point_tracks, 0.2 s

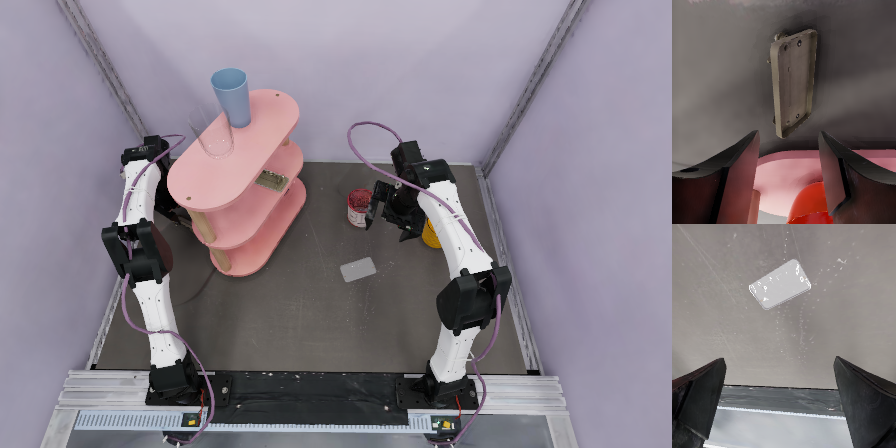R 127 14 900, -20 33 92, 94 33 9, 88. L -459 -30 1049, -20 44 88, 46 -75 48, 46. Camera 973, 2 -53 -85
0: (403.3, 212.8, 0.789)
1: (365.9, 222.8, 0.895)
2: (405.4, 236.5, 0.904)
10: (173.0, 193.0, 0.944)
11: (188.6, 205.8, 1.065)
12: (173.8, 222.2, 1.033)

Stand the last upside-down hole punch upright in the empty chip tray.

0: (402.6, 211.4, 0.787)
1: (365.2, 220.4, 0.894)
2: (404.6, 234.1, 0.904)
10: (175.0, 197.2, 0.958)
11: (190.1, 209.4, 1.079)
12: (175.5, 225.7, 1.047)
